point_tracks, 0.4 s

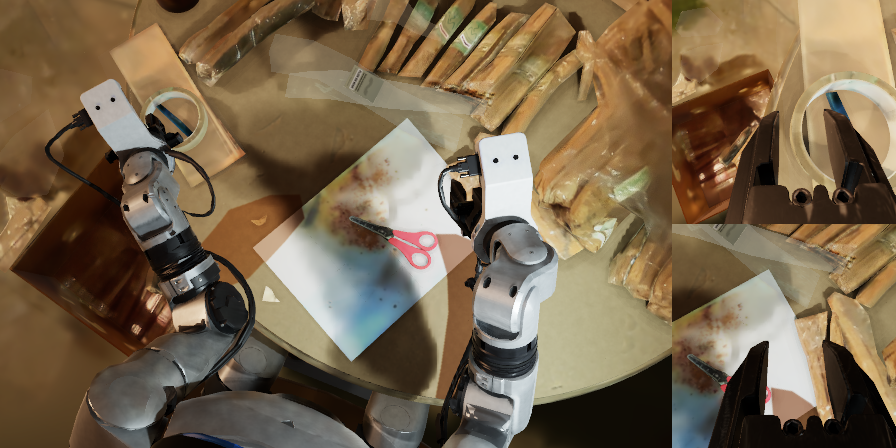R 163 -50 723, -12 -56 82, 99 -17 3, 35. L -277 -140 849, -33 -54 77, 85 -52 0, 29. Camera 858, 0 -19 -98
0: (506.6, 239.9, 0.624)
1: (448.8, 186.1, 0.722)
2: (493.7, 178.5, 0.724)
10: (148.0, 164.5, 0.756)
11: (155.5, 116.2, 0.849)
12: (125.9, 134.4, 0.849)

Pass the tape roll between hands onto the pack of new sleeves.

0: (506.5, 239.7, 0.624)
1: (448.3, 185.9, 0.722)
2: (493.9, 178.2, 0.724)
10: (120.2, 170.7, 0.696)
11: (131.3, 118.2, 0.789)
12: (99.3, 137.5, 0.789)
